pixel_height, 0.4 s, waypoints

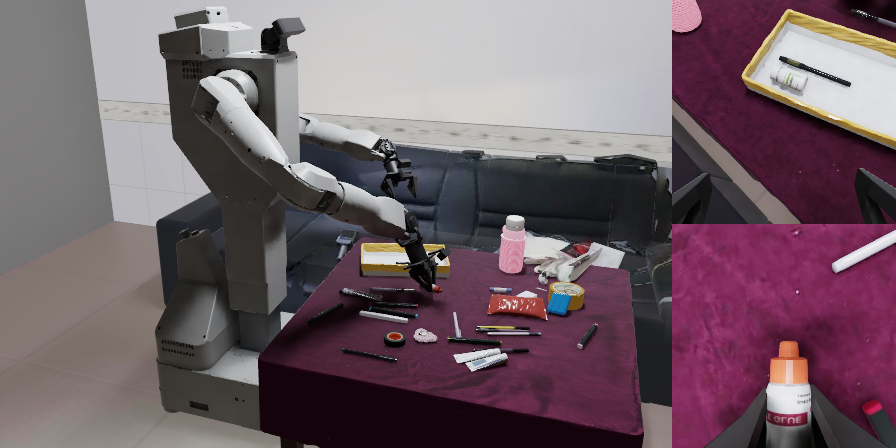R 292 831 1709, 39 88 -28, -56 -1 -83, 24. L 258 691 2204, 29 65 -70, -93 0 -38, 89. Base. Head 0 60. Camera 880, 0 34 94, 100 0 0

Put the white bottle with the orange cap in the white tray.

R435264104503486495494 L404196188500500500500 B500500500
